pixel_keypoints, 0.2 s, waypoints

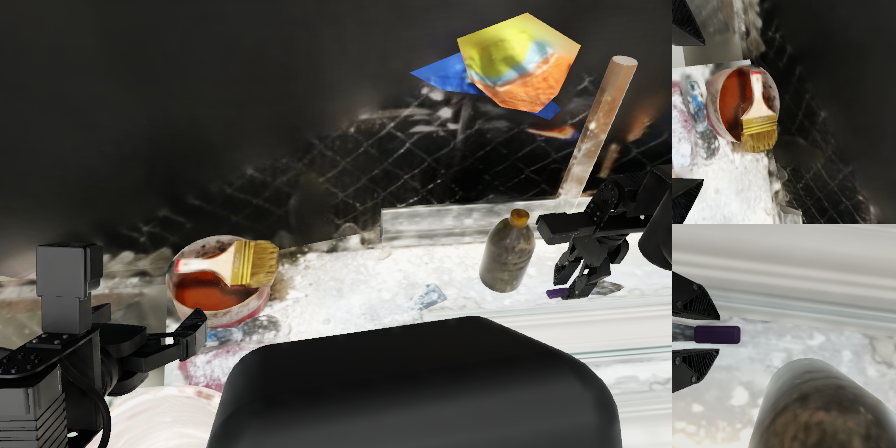R 429 115 915, -7 68 73, -18 -72 67, 28. L -220 107 607, 7 -18 98, 100 4 -7, 108. Camera 771, -4 -70 -71

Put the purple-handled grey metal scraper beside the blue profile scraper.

R755529500732605502721578498
